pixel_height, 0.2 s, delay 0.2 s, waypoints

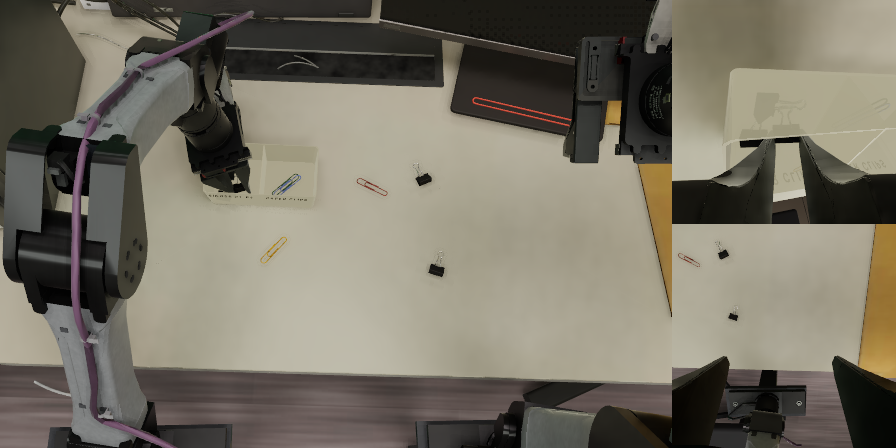R 277 500 275, 0 86 50, 100 -1 1, 87. L -118 798 363, 20 98 2, 96 -20 22, 19. Camera 818, 2 93 36, 100 -3 0

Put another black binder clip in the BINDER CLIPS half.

R618141318500500500500 L240184021500502500481
